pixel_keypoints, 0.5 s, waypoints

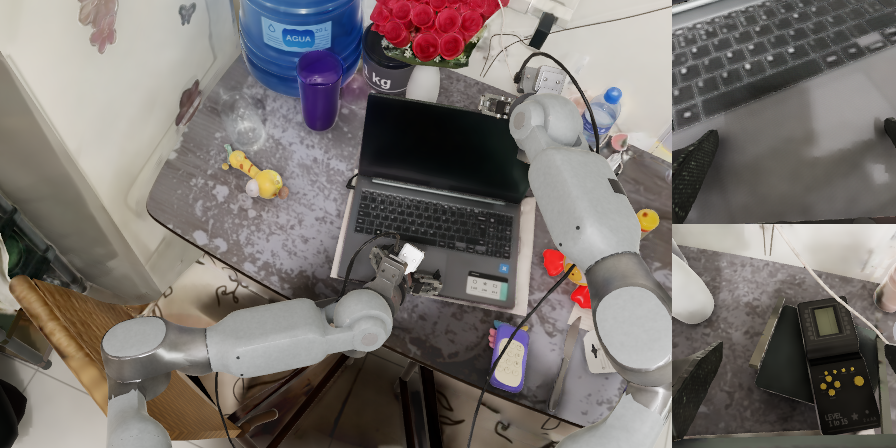R 344 -225 1210, 12 -23 97, 98 21 -7, 100. L 161 70 1267, 39 -27 88, 85 48 -23, 100. Camera 1177, 2 -45 -89

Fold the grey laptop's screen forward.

R681411455639386459704404458 L557580485602571487549528487
